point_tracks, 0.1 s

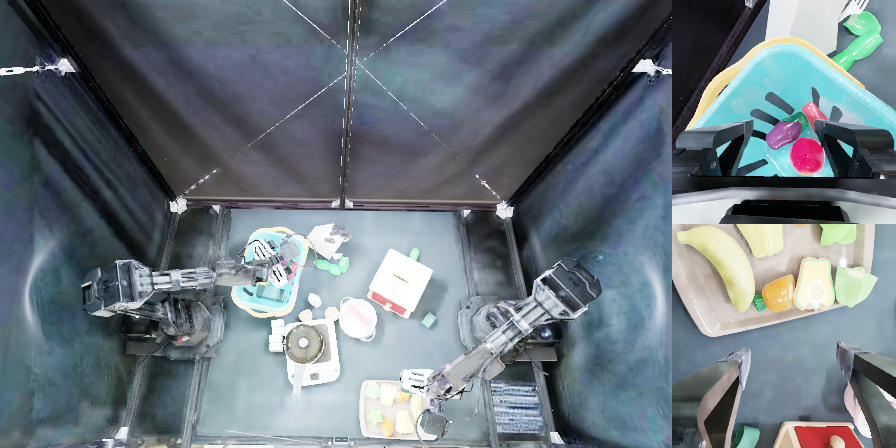R 210 437 1027, -25 48 84, -96 -26 -13, 62. L -166 103 1201, 29 -13 95, 53 85 -4, 62. Camera 1233, 2 -44 -90
0: (435.0, 381.1, 0.926)
1: (428.3, 390.1, 1.032)
2: (399.9, 384.0, 1.021)
10: (265.1, 265.9, 1.088)
11: (289.9, 267.9, 1.200)
12: (276.2, 245.7, 1.203)

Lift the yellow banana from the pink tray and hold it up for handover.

0: (433.1, 399.4, 0.928)
1: (435.4, 399.9, 1.039)
2: (405.7, 402.1, 1.032)
